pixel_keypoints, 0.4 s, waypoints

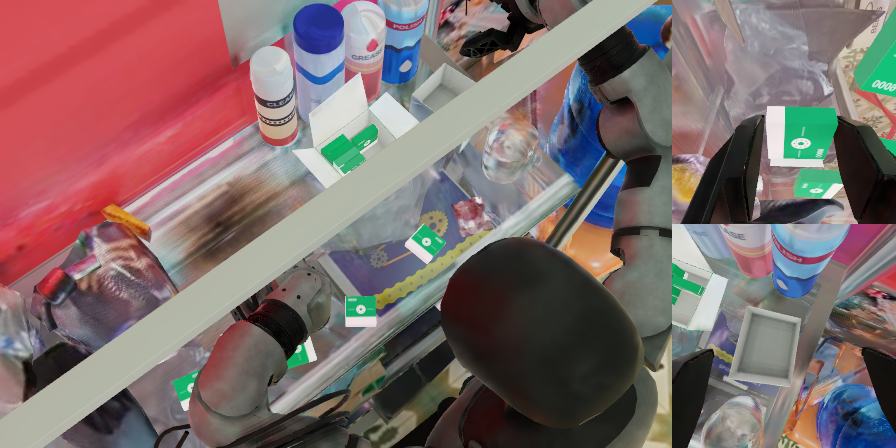R 177 -241 934, -45 8 89, 49 -81 33, 82. L -107 138 969, -24 52 82, 52 78 -35, 38. Camera 959, 0 -39 -92

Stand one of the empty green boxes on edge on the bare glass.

R715151500 L426597488423686492402635489
